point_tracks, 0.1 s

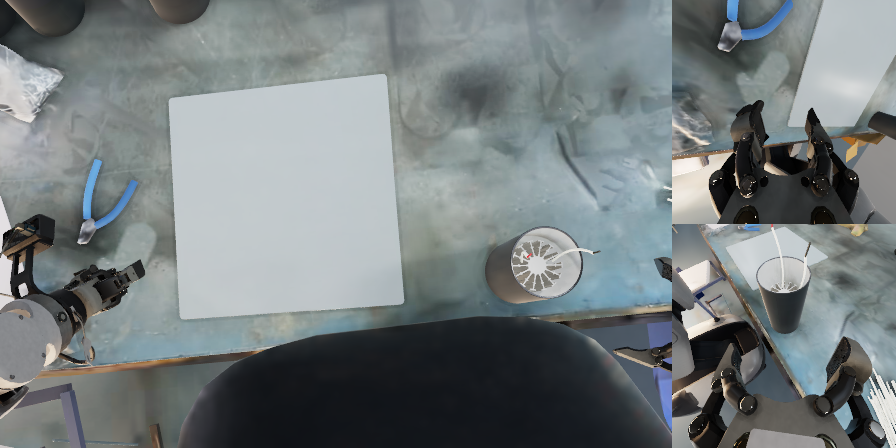R 374 101 870, -81 -34 48, 46 -88 14, 120. L -292 72 934, 28 -28 92, 84 -39 -37, 53. Camera 1015, 0 -15 -99
0: (734.6, 344.0, 0.812)
1: (609.4, 353.5, 0.860)
2: (653.2, 254.6, 0.880)
10: (64.1, 312.7, 0.823)
11: (140.4, 267.3, 0.920)
12: (101.5, 286.7, 0.947)

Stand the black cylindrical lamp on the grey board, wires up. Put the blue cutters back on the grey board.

0: (734.5, 344.0, 0.812)
1: (609.2, 353.8, 0.860)
2: (653.3, 254.4, 0.880)
10: (54.0, 286.4, 0.825)
11: (133.7, 253.2, 0.927)
12: (87.0, 268.3, 0.951)
